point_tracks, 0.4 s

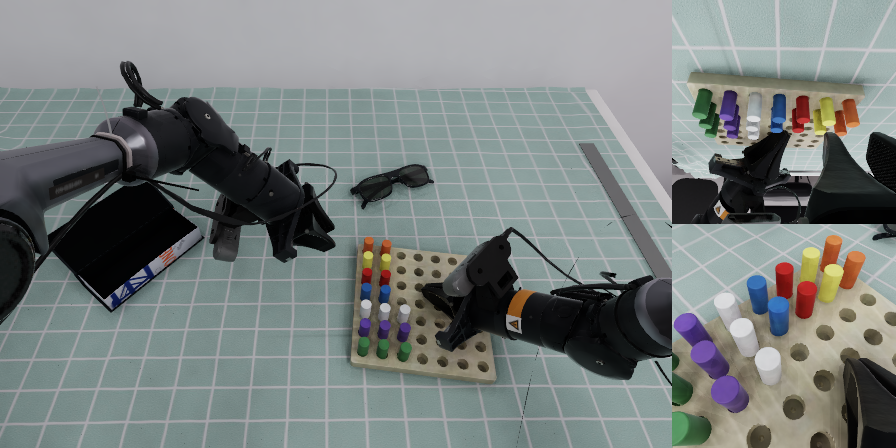R 134 95 605, -60 -8 79, 69 -54 47, 0. L -17 14 577, 61 48 63, -4 -78 63, 21. Camera 554, 2 -63 -78
0: (512.9, 314.0, 0.510)
1: (428.3, 297.5, 0.601)
2: (436.8, 288.5, 0.610)
10: (256.6, 186.2, 0.502)
11: (322.5, 222.8, 0.590)
12: (323.0, 247.6, 0.564)

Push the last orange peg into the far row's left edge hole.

0: (529.0, 311.0, 0.485)
1: (439.0, 290.3, 0.577)
2: (448.1, 281.0, 0.585)
10: (216.8, 194.6, 0.469)
11: (290.8, 225.7, 0.566)
12: (293.1, 263.1, 0.527)
